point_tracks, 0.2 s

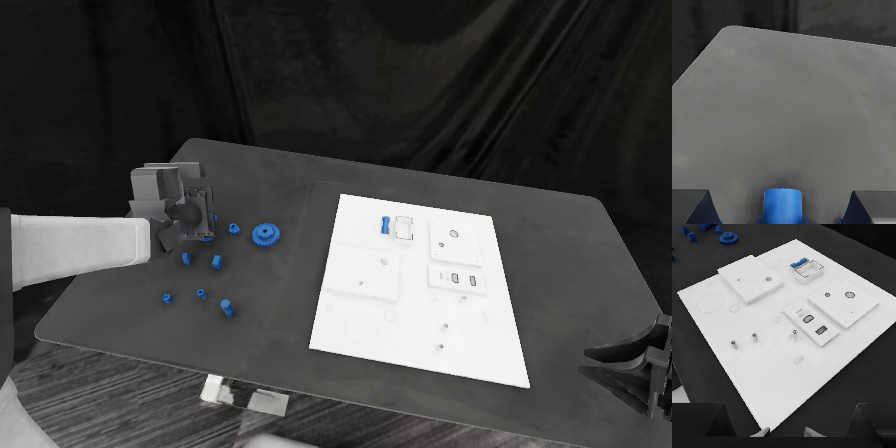R 367 202 414, -58 -12 80, 74 -50 46, 30. L -291 5 642, -9 -24 97, 100 -3 9, 30. Camera 548, 5 -61 -79
0: (732.1, 419.4, 0.318)
1: (585.3, 376.9, 0.403)
2: (596.7, 352.0, 0.426)
10: (182.8, 242.4, 0.526)
11: (217.1, 225.7, 0.644)
12: (194.1, 226.4, 0.640)

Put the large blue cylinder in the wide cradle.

0: (732.3, 419.4, 0.317)
1: (585.5, 376.9, 0.403)
2: (596.9, 352.0, 0.426)
10: (179.6, 239.7, 0.514)
11: (208.1, 223.4, 0.631)
12: (198.7, 223.6, 0.629)
